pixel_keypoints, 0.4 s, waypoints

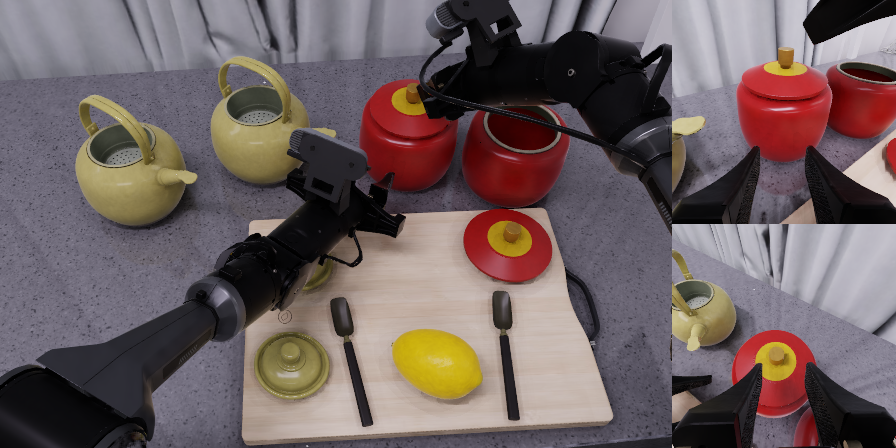R 122 -163 717, -46 -13 88, 80 -50 34, 39. L 44 -60 754, 49 -48 73, 86 40 -31, 39. Camera 641, 0 -60 -80

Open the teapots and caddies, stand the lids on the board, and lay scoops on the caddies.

R679270490581302485621267491 L486497500559442499513413501
